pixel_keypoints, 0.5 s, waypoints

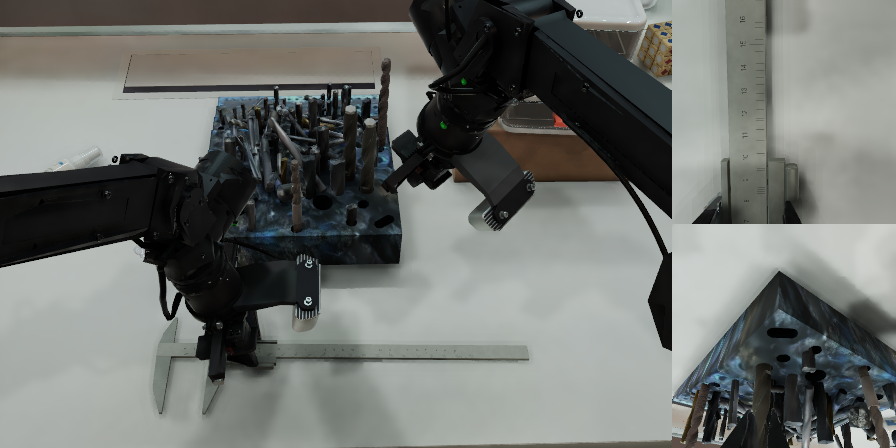R 83 -51 800, -26 41 87, -69 56 -47, 7. L -91 132 822, 29 64 71, 0 74 -67, 29. Camera 718, 1 -66 -75

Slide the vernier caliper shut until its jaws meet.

R633416491615510486602530489 L370585500415706505418661496
